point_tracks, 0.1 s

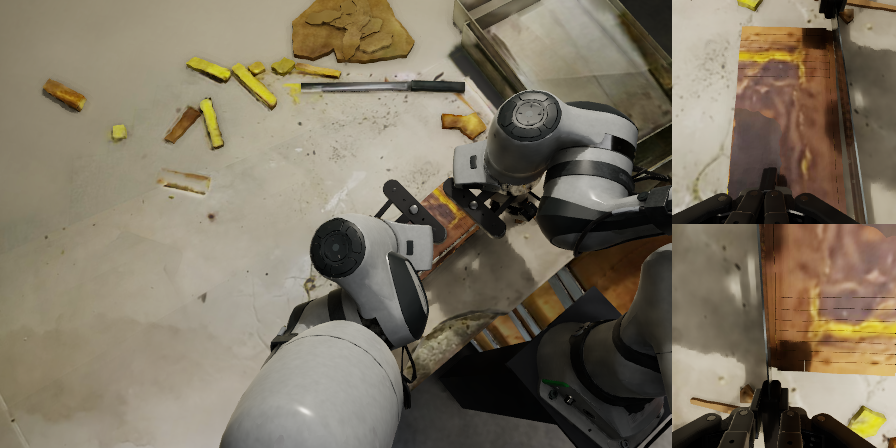R 303 -37 926, 20 27 94, -64 -69 33, 17. L 114 41 905, 33 4 94, 66 71 -26, 0. Camera 943, 0 -31 -95
0: (507.6, 181.6, 0.813)
1: (507.2, 211.0, 0.920)
2: (492.1, 197.4, 0.932)
10: (383.4, 247.2, 0.791)
11: (403.2, 250.7, 0.902)
12: (395.4, 242.6, 0.907)

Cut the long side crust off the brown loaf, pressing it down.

0: (508.0, 181.7, 0.813)
1: (504.3, 207.9, 0.923)
2: (496.2, 200.6, 0.929)
10: (388.0, 241.4, 0.800)
11: (406.3, 244.6, 0.911)
12: (398.8, 236.6, 0.916)
